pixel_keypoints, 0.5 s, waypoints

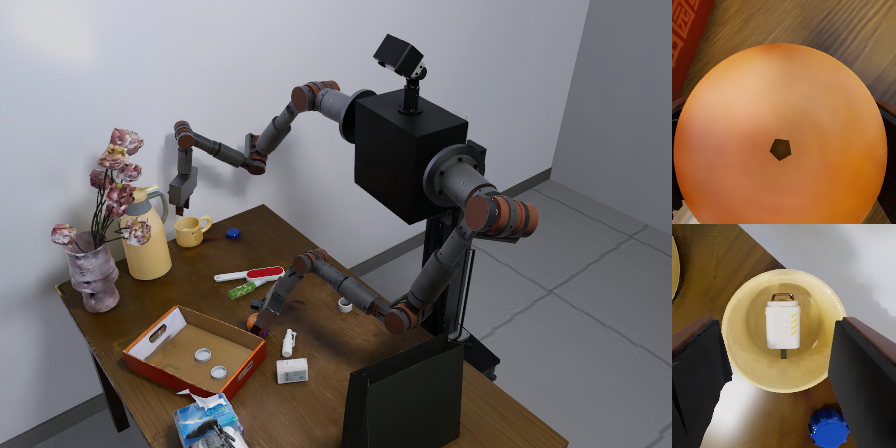R -556 -56 2139, -19 79 59, 20 -55 81, 41. L -235 299 1797, -50 65 57, 20 -55 81, 61. Base. Head 0 50. Camera 1307, 0 -83 -56

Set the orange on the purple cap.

R349436500345483502350471498 L441612501428632503419663498 B500500499 E500499
